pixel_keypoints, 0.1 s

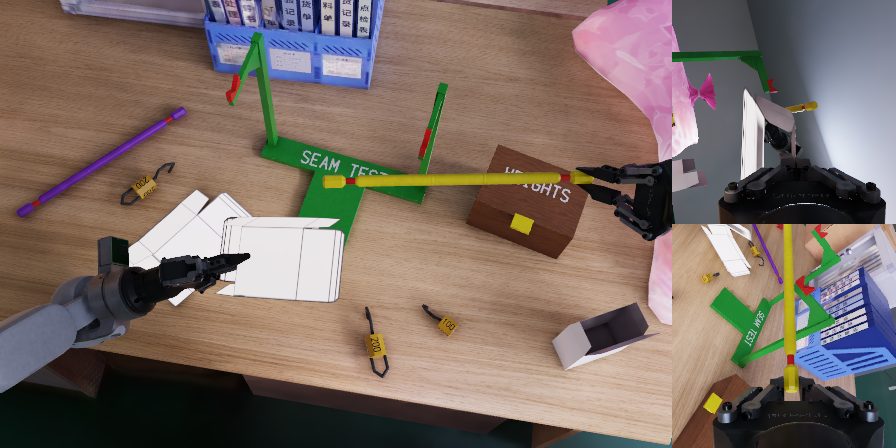R 304 -57 929, -59 -30 75, -2 -92 -38, 15. L -122 43 1010, 88 -28 -38, -44 -18 -88, 2. Camera 1163, 0 -39 -92

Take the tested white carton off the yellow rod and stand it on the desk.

R818468499731438497732414504 L339582500406546502413549498
